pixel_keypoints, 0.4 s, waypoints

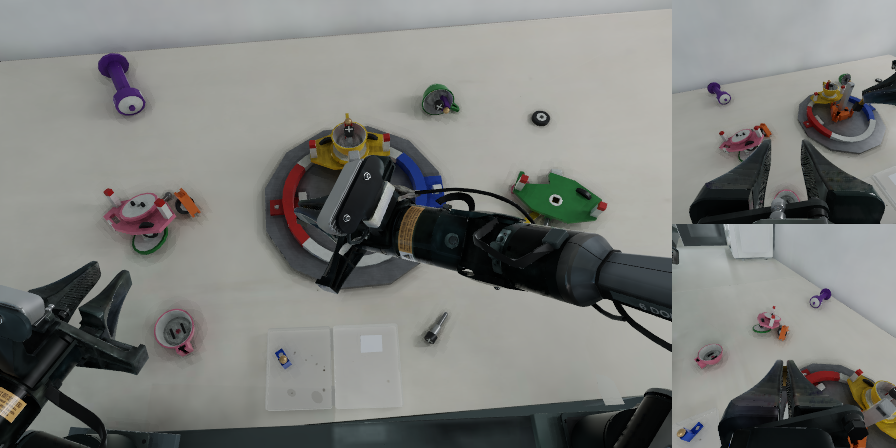R -33 -15 572, -81 -17 56, 41 -85 32, 5. L -235 57 493, 26 -62 74, 96 24 -13, 31. Camera 695, -4 -43 -90

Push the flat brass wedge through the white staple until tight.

R549554611464544593470524590 L183736500295595499246573501
